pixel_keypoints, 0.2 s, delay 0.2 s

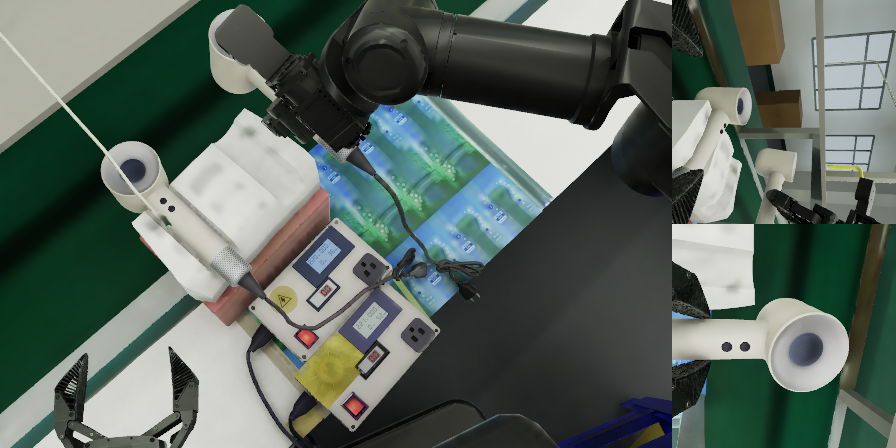R -59 -166 936, -20 -19 96, 67 -74 -1, 39. L -242 131 829, -8 -93 37, 100 -7 4, 95. Camera 1142, 0 -29 -96

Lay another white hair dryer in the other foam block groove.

R431344506417346505426329506 L292825500342661500248672500
